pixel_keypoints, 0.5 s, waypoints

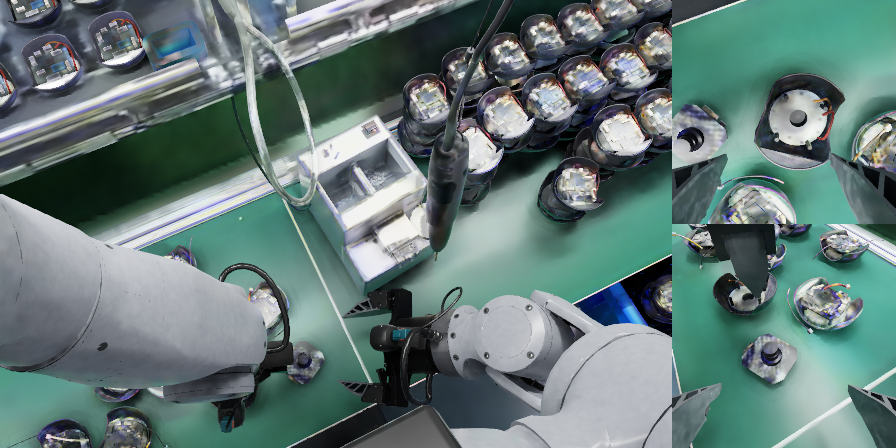R 15 166 719, -74 17 65, 9 -94 34, 82. L -125 183 716, -3 32 95, -99 10 -6, 70. Camera 802, 0 -35 -94

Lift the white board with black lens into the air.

R587682500508744500514629500 L371694509357702514425723498
